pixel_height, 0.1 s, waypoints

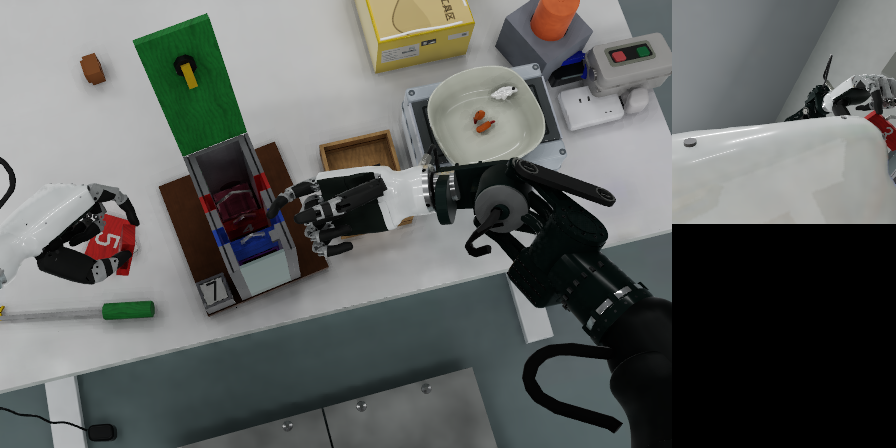R -53 867 274, -81 -56 -17, -59 74 33, 47, tips -27 116 162, -31 183 177, -33 125 126, -53 131 115, -72 137 105. L -232 916 262, 82 56 -11, 16 -4 99, 29, tips 29 117 194, 31 183 204, 39 130 153, 60 135 147, 81 139 140. Camera 1118, 0 96 29, 100 0 0

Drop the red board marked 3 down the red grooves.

R286221257484497506493t500501500i499497500 L144234222497501480478t500500500i500501500
